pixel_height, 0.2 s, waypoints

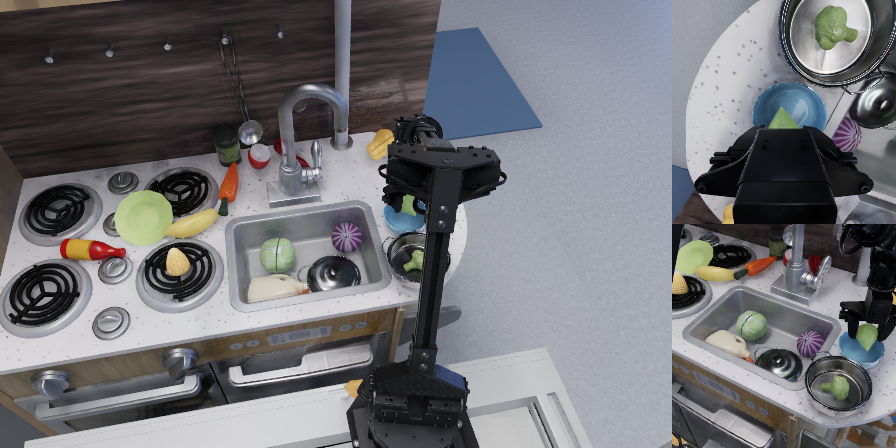R 118 659 574, 1 100 3, -84 2 -54, 35. Camera 711, 0 79 62, 100 0 0

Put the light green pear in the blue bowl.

R404208033498499500512
